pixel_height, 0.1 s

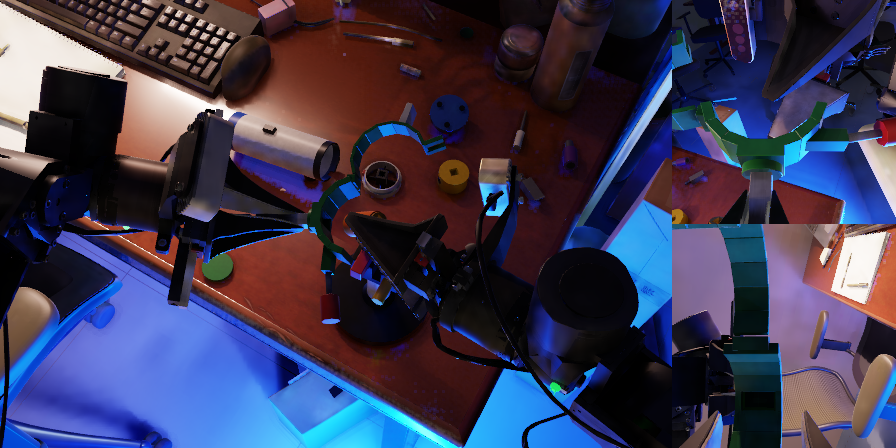R 9 517 273, -79 11 61, 23 97 12, 40. L -55 525 292, 97 24 -8, -12 15 -98, 10. Camera 879, -3 88 48, 100 3 0

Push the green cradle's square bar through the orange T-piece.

R360241365500500495501 L289220352500500501490
